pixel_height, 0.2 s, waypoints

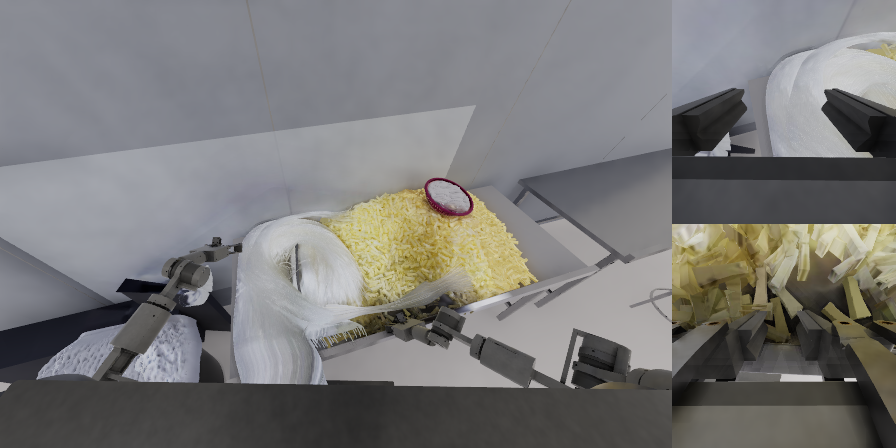R 242 1020 348, -15 88 44, 95 0 32, 31. L -456 790 595, 2 68 74, 100 -1 -1, 74. Base. Camera 1048, 0 74 67, 100 0 0

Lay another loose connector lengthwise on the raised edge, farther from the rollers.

R393323027501500500475 L231246257500500500500 B500500500
